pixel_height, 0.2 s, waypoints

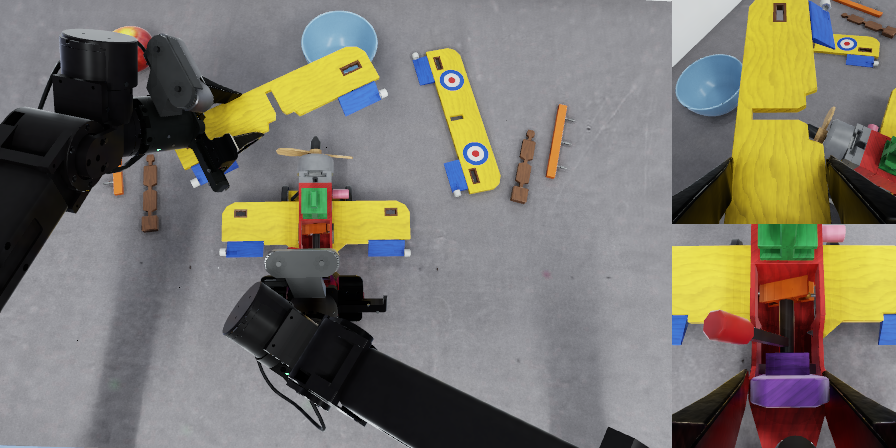R -26 691 163, 0 76 65, 100 0 0, 44. L -110 564 328, 66 61 45, 46 14 -88, 54. Camera 766, 0 95 32, 100 0 0

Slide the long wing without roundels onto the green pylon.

R316277075500500500488 L267144178502534503488
